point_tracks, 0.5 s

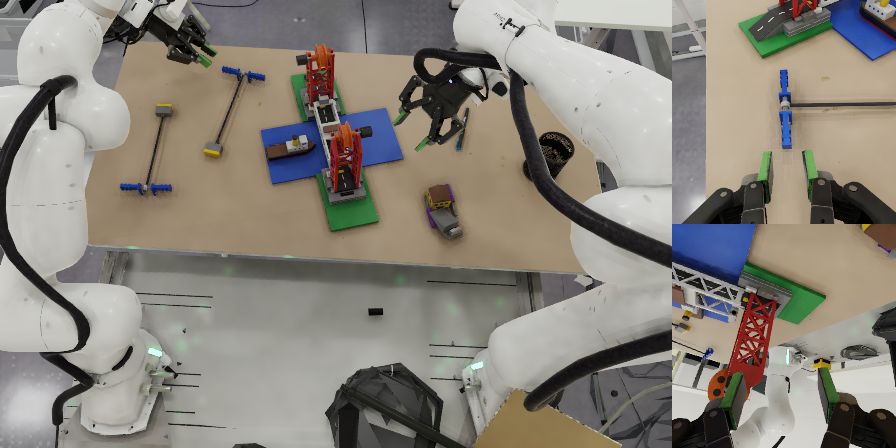R 147 -180 1054, -56 60 57, 62 76 -19, 60. L -318 -417 1306, 73 46 51, -24 87 -43, 27. Camera 1051, 2 -44 -90
0: (449.2, 90.9, 0.986)
1: (395.8, 120.9, 1.062)
2: (421.5, 149.7, 1.047)
10: (166.2, 26.3, 1.245)
11: (205.7, 64.4, 1.296)
12: (212.2, 50.8, 1.316)

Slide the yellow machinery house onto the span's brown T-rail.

0: (451.5, 105.6, 1.000)
1: (404.7, 140.9, 1.083)
2: (437.4, 161.7, 1.079)
10: (166.1, 26.3, 1.245)
11: (205.7, 64.4, 1.296)
12: (212.2, 50.7, 1.316)
